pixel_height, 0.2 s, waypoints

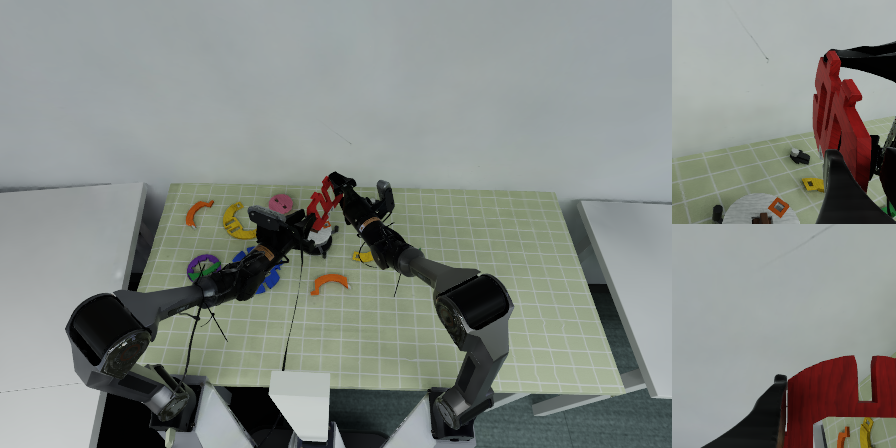R 25 732 589, -47 16 87, 26 97 -3, 87. L -54 717 496, 56 14 82, 82 -25 -52, 25. Camera 944, 2 83 55, 100 -2 0

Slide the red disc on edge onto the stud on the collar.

R340189213500500500460 L308215227500500500499
